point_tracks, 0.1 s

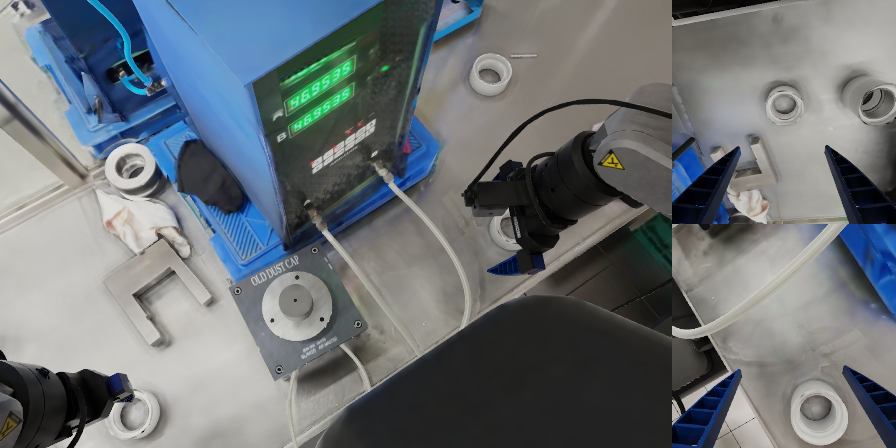R 237 18 829, -35 38 86, -6 -92 39, 102. L -299 230 660, 0 34 94, -90 42 -15, 85. Camera 860, 0 -34 -94
0: (544.0, 203.1, 0.726)
1: (498.0, 273.8, 0.805)
2: (484.3, 199.6, 0.852)
10: (39.5, 411.6, 0.547)
11: (48.7, 433.1, 0.652)
12: (131.5, 392.9, 0.668)

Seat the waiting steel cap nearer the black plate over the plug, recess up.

0: (545.9, 194.6, 0.731)
1: (520.1, 264.8, 0.819)
2: (497.5, 192.4, 0.862)
10: (39.7, 411.8, 0.547)
11: (48.4, 433.4, 0.652)
12: (132.2, 392.8, 0.668)
